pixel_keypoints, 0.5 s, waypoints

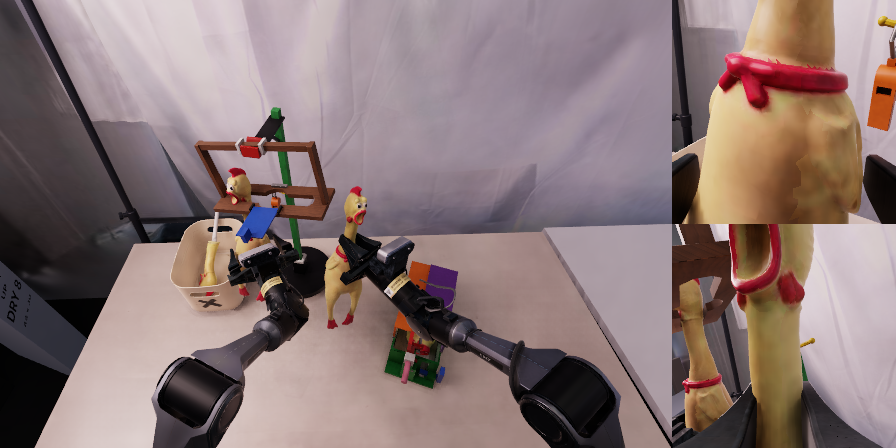R 28 32 741, -65 -65 38, 70 -32 64, 20. L -193 55 839, -47 -60 65, 88 -34 32, 99. Camera 894, -2 -70 -71

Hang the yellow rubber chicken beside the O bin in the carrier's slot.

R553584501510525509516520492 L436618420434549418409568452
